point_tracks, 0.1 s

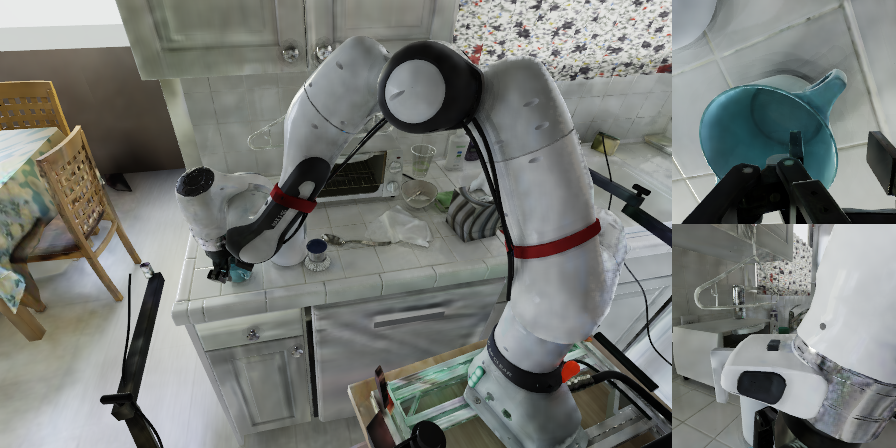R -270 118 899, -6 56 82, -19 80 -57, 41. Camera 925, 0 -78 -63
0: (221.1, 245.9, 0.800)
1: (235.1, 259.6, 0.916)
2: (226.4, 280.6, 0.882)

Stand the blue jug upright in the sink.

0: (219.7, 249.8, 0.811)
1: (232.7, 262.3, 0.927)
2: (223.8, 283.4, 0.892)
